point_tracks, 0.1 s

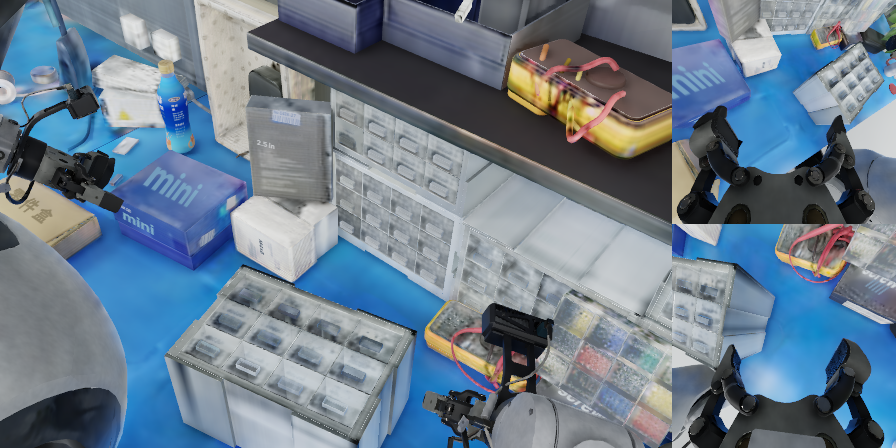R 165 225 766, -10 14 98, 95 31 5, 121. L -317 -46 947, 80 34 50, 39 34 -86, 121. Camera 851, 0 -74 -67
0: (513.4, 432.2, 0.648)
1: (419.9, 397.1, 0.763)
2: (531.9, 432.3, 0.769)
10: (34.1, 160.6, 0.887)
11: (124.4, 207.5, 0.887)
12: (114.0, 179.0, 1.007)

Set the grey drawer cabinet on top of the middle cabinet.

0: (508.3, 419.5, 0.654)
1: (407.9, 393.3, 0.760)
2: (516.7, 427.0, 0.778)
10: (49.1, 173.9, 0.879)
11: (135.9, 226.9, 0.873)
12: (125.7, 200.9, 0.997)
